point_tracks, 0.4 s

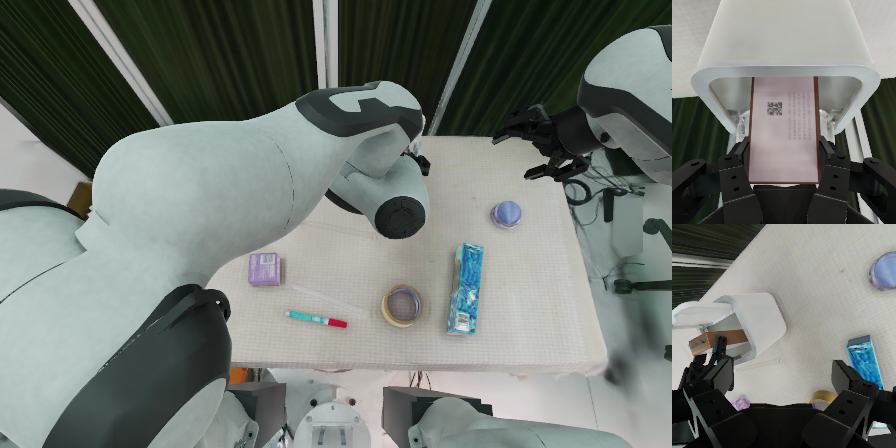R 322 -122 651, -39 17 90, 73 66 19, 85. L 125 -152 776, 12 -44 89, -99 -14 6, 53. Camera 865, 0 -38 -92
0: (579.7, 129.8, 0.543)
1: (494.5, 136.6, 0.641)
2: (531.2, 176.6, 0.661)
10: (395.4, 171.1, 0.670)
11: (376.9, 151.6, 0.778)
12: (410.4, 155.9, 0.774)

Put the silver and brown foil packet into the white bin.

0: (579.6, 129.8, 0.543)
1: (494.5, 136.5, 0.641)
2: (531.2, 176.5, 0.661)
10: (394.4, 172.4, 0.674)
11: (368.9, 151.9, 0.784)
12: (417.0, 157.9, 0.778)
